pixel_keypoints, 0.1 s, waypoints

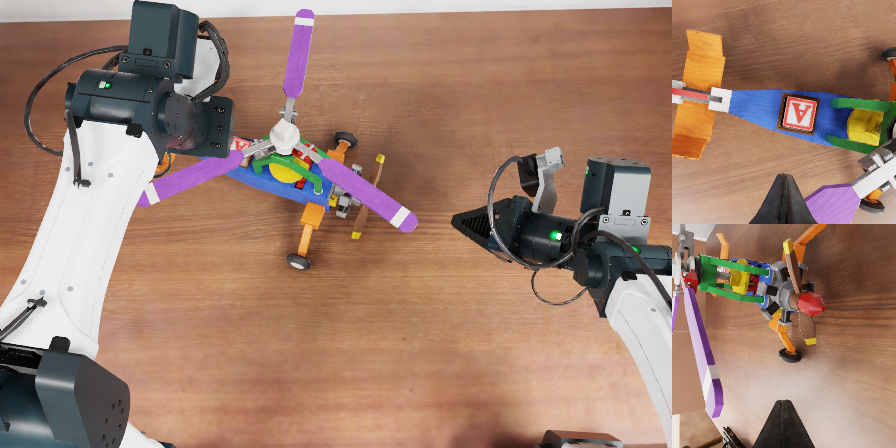R 158 -3 782, -77 -19 61, 55 29 79, 0. L -160 -116 773, 6 -7 100, 99 13 -5, 0. Camera 904, -1 -36 -93

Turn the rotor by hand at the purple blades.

R720526500623492500629499500 L343358527382373523367369523
